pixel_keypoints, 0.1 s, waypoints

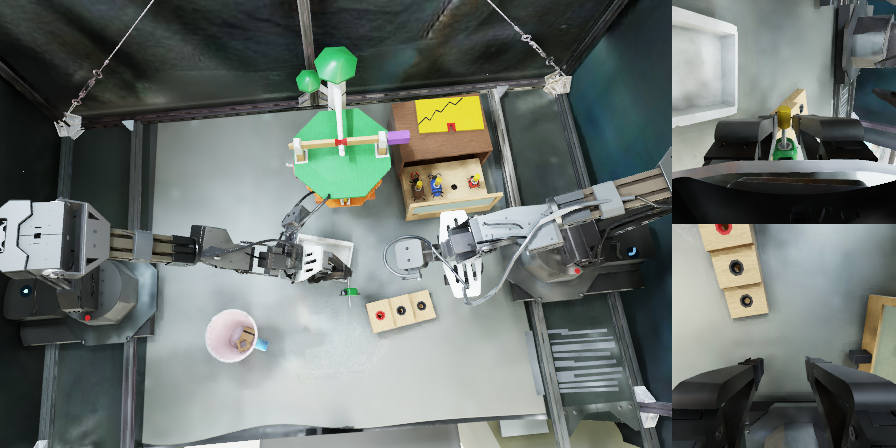R 218 80 893, 0 29 96, -9 -95 29, 35. L 18 101 939, 83 15 53, 55 -21 -81, 11. Camera 1019, -1 -28 -96

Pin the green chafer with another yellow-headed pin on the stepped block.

R628541499614586499610540500 L455572504512583499508583491
